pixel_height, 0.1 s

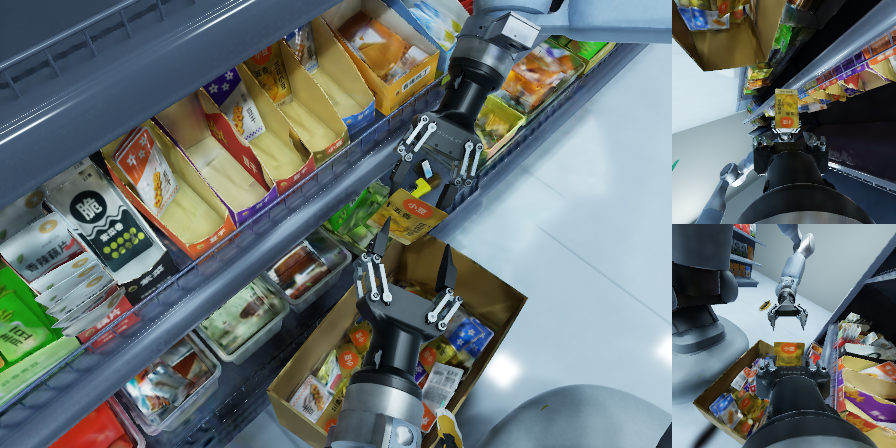R 95 562 374, -42 51 -75, -90 -36 26, 58. L 93 524 313, 25 6 97, -90 -37 25, 76. Camera 1179, 0 85 53, 100 0 0

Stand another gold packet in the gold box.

R412210617500500500494 L419226651499501498500
